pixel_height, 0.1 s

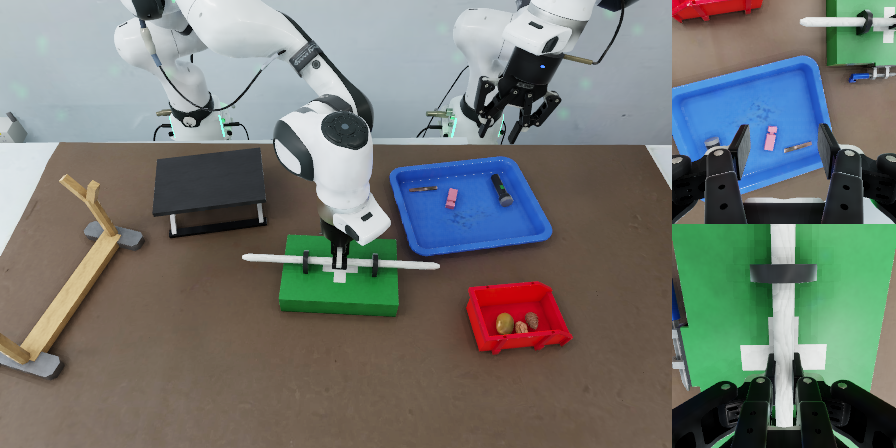R 15 771 480, 0 100 -1, -6 -1 -100, 14. L 298 549 614, -18 97 -18, -98 -16 10, 55. Camera 847, 1 80 60, 100 -1 0

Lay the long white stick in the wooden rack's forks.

R340253108501500501486 L497134298500500500499
